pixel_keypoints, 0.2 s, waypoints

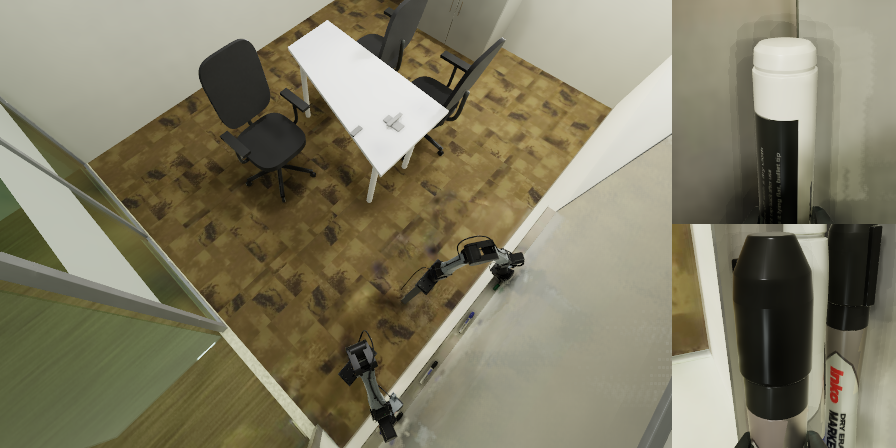R 233 897 1451, 27 59 76, 66 46 -59, 16. L 919 307 1739, 36 67 65, 60 37 -71, 15. Camera 1735, 0 -40 -92

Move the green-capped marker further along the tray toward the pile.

R546784498549786495553791501 L663564504665584508662582501
